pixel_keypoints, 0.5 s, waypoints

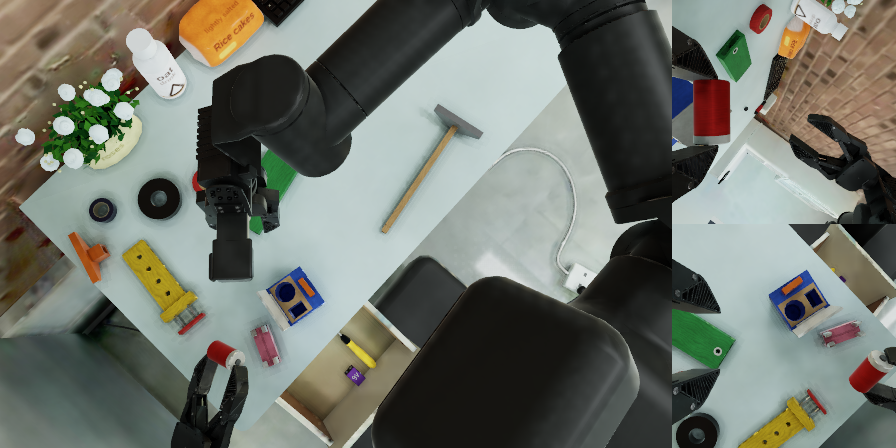R -139 0 781, -6 31 95, -100 2 -7, 52. L -177 223 844, 30 -95 9, 75 18 -63, 61. Camera 998, 0 -17 -99

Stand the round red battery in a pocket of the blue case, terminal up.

R372451512409498510358492510 L352782495379679499368668476
